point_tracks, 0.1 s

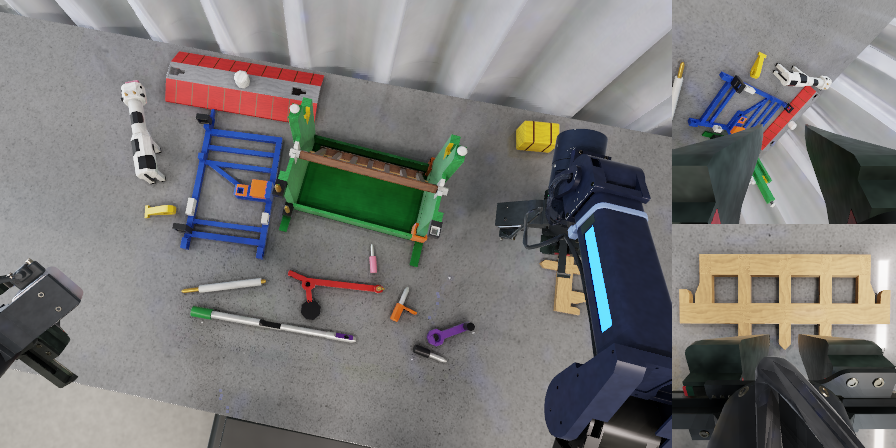R 372 14 737, 37 26 89, -18 96 -21, 29. L -332 69 505, -1 -48 88, -55 -73 -41, 34. Camera 768, 1 -21 -98
0: (569.2, 211.7, 0.630)
1: (563.0, 218.2, 0.742)
2: (560.8, 246.7, 0.732)
10: (-33.7, 365.5, 0.400)
11: (22.2, 268.7, 0.494)
12: (61.0, 300.7, 0.516)

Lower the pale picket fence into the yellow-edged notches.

0: (569.2, 211.7, 0.630)
1: (562.9, 218.2, 0.742)
2: (560.7, 247.1, 0.732)
10: (-34.8, 366.2, 0.400)
11: (20.6, 269.0, 0.494)
12: (59.8, 300.8, 0.516)
